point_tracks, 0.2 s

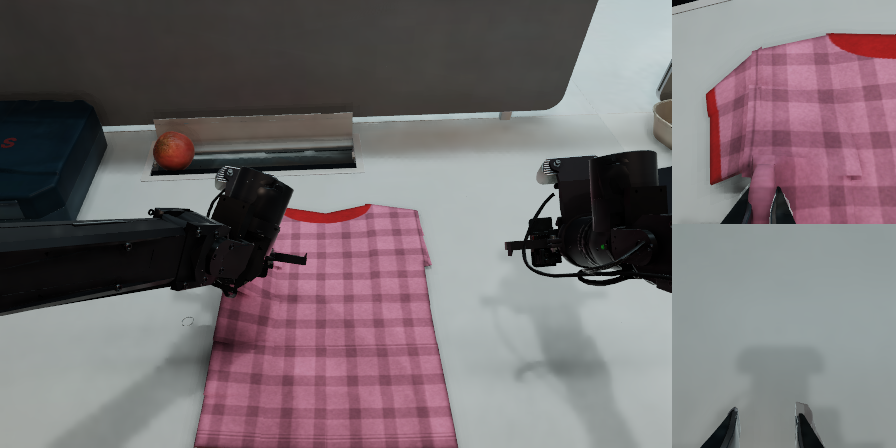R 287 22 700, -2 1 100, 100 -8 2, 31. L -134 33 716, -18 -1 98, 97 16 18, 12. Camera 606, 0 -71 -71
0: (597.9, 242.7, 0.580)
1: (532.6, 241.9, 0.700)
2: (570.7, 238.9, 0.701)
10: (237.1, 254.9, 0.598)
11: (249.5, 250.2, 0.719)
12: (226.2, 246.7, 0.713)

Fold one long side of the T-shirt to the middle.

0: (597.9, 242.7, 0.580)
1: (532.2, 242.0, 0.700)
2: (571.1, 238.9, 0.701)
10: (241.1, 253.3, 0.594)
11: (246.3, 248.3, 0.713)
12: (231.5, 245.9, 0.709)
